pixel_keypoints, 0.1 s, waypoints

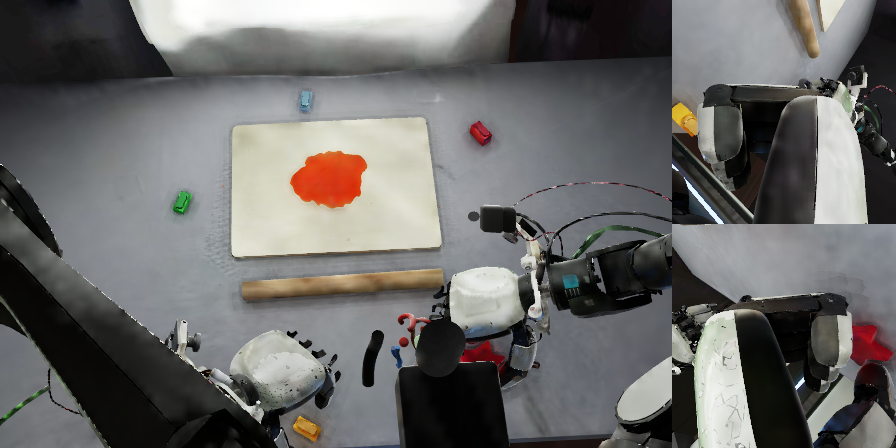R 182 191 1023, -20 96 18, 96 23 -16, 48, tips 42 111 71, 44 40 75, 27 74 5, 42 71 -8, 54 69 -23. L -38 246 954, 22 63 75, 50 -73 46, 59, tips 0 -112 82, -1 -27 83, 20 -69 19, 39 -66 14, 58 -65 9. Camera 1013, 0 -45 -89

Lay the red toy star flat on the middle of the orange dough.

R654587501616708502651721506t500500500 L445725495490750498455838496t500501500i500500500
